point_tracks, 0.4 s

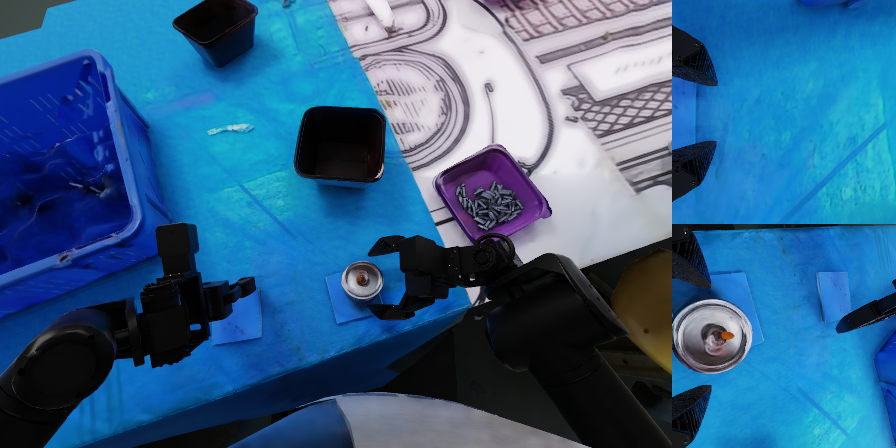R 59 111 608, -66 21 72, 6 -94 33, 92. L -214 123 634, 1 -3 100, 99 -14 -1, 56. Camera 649, -6 -33 -94
0: (417.3, 274.4, 0.522)
1: (364.9, 309.2, 0.590)
2: (366.4, 252.3, 0.627)
10: (208.1, 299.1, 0.514)
11: (250.7, 280.8, 0.634)
12: (214.6, 285.7, 0.635)

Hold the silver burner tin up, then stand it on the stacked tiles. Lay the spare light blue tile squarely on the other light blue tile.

0: (408.0, 275.2, 0.535)
1: (357.8, 309.3, 0.602)
2: (359.5, 253.6, 0.639)
10: (211.8, 300.2, 0.527)
11: (252.8, 282.2, 0.647)
12: (217.7, 287.1, 0.648)
